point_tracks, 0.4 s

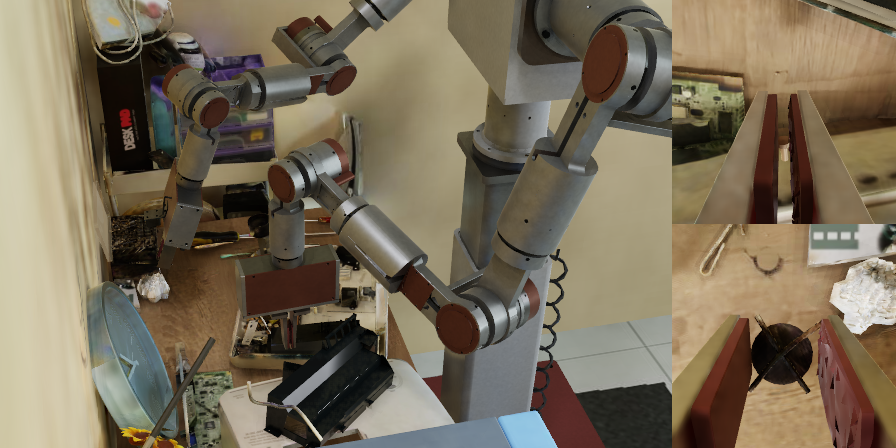R -299 57 1741, -34 81 49, -15 -56 82, 22. L -75 182 1585, -1 82 58, 96 -16 24, 3. Base. Camera 1158, 0 -83 -56
0: (182.9, 200.2, 1.682)
1: (165.1, 263.6, 1.723)
2: (164.8, 249.5, 1.758)
10: (287.7, 279.1, 1.516)
11: (295.8, 337.0, 1.588)
12: (281.6, 339.6, 1.583)
base: (0.000, 0.000, 0.000)

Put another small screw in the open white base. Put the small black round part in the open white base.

0: (234.5, 178.9, 1.701)
1: (224.0, 240.0, 1.755)
2: (223.2, 233.6, 1.771)
10: (307.6, 258.5, 1.593)
11: (313.6, 309.3, 1.675)
12: (301.7, 310.2, 1.673)
base: (0.000, 0.000, -0.001)
